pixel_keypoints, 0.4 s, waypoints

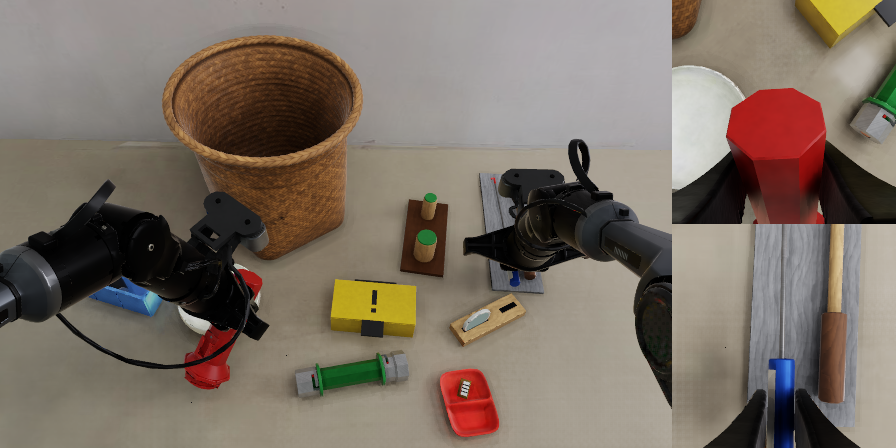R 256 52 816, 4 31 95, 100 3 -5, 13. L -117 93 675, 30 35 89, 75 49 -44, 34. Camera 723, 0 -63 -78

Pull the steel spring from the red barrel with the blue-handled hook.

R709505298669544331684534335 L338559548412599540399604515
